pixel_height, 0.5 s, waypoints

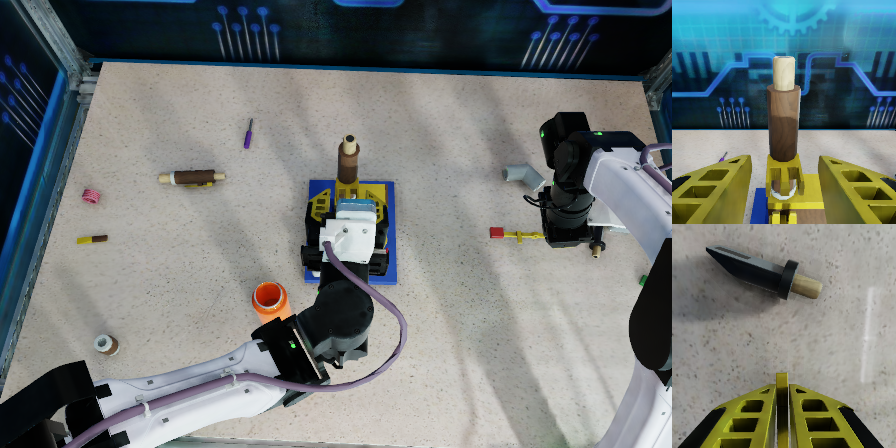R 375 785 350, 26 97 -2, -3 -1 -100, 7. L 18 573 303, 4 0 100, 100 0 -4, 42. Camera 826, 1 90 43, 100 -1 0

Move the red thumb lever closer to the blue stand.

R564236045502500496493 L347200252500500500501
